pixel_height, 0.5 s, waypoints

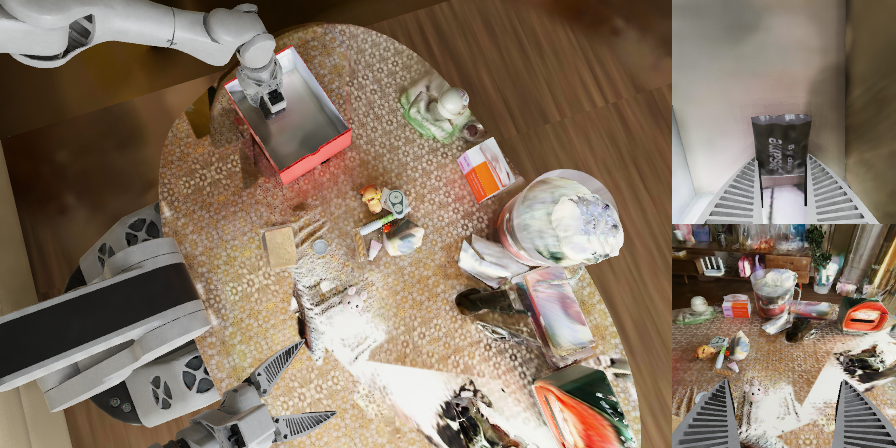R -30 810 -137, 71 63 32, 43 -2 -90, 119. L -170 1088 516, -6 99 11, -88 0 -48, 49. Camera 1118, 1 99 17, 100 -1 0

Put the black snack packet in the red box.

R314379308500500500499 L266098027500500500516
